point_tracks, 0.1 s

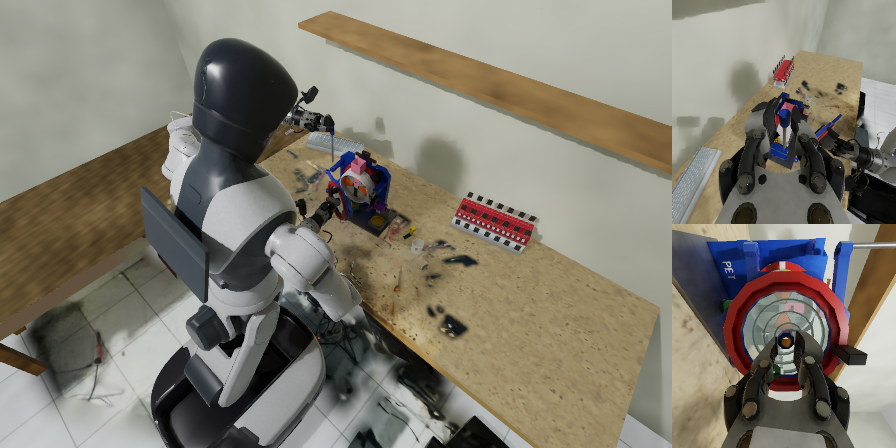R -3 -90 1358, 58 -63 52, 1 -63 -77, 22. L -20 -366 1251, 96 28 -3, -24 75 -62, 15. Camera 1164, 0 -63 -77
0: (317.5, 220.4, 1.295)
1: (335.2, 205.6, 1.374)
2: (335.3, 198.6, 1.342)
10: (300.4, 118.5, 1.254)
11: (329.6, 130.0, 1.240)
12: (331.9, 124.7, 1.262)

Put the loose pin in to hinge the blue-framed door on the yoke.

0: (317.0, 219.9, 1.297)
1: (334.5, 203.3, 1.368)
2: (334.5, 199.9, 1.352)
10: (300.7, 118.8, 1.255)
11: (330.3, 129.2, 1.246)
12: (331.6, 126.1, 1.258)
